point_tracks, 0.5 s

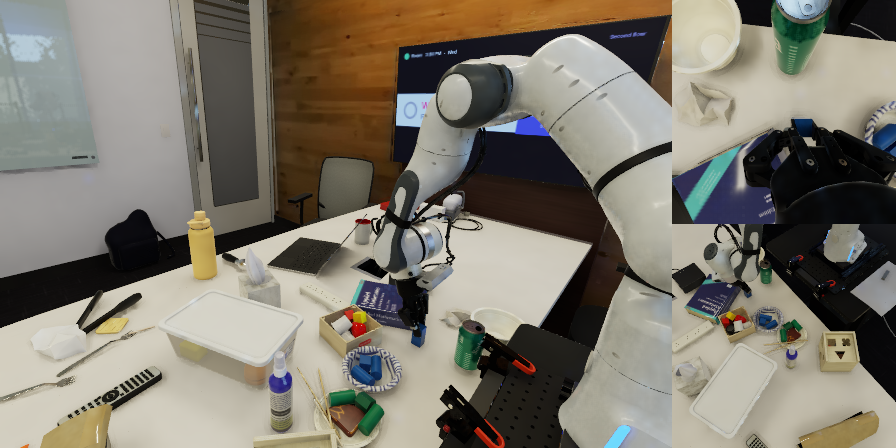R 240 304 940, 23 97 10, -66 23 -71, 28. Camera 642, 3 -94 -34
0: (410.9, 290.5, 0.928)
1: (423.6, 326.3, 0.957)
2: (415.5, 334.1, 0.923)

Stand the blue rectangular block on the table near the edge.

0: (412.0, 280.7, 0.919)
1: (422.5, 319.4, 0.938)
2: (419.0, 322.6, 0.923)
